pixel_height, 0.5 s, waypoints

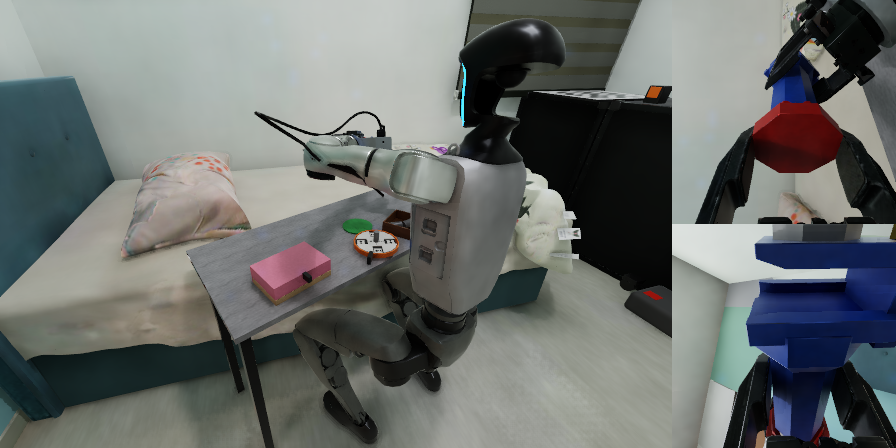R 100 247 960, -74 -53 43, -57 82 2, 41. L 76 233 888, 35 22 91, 4 97 -25, 58. Camera 563, 0 49 87, 100 0 0

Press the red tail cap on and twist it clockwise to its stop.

R366147312499499497459 L360148328497499498459
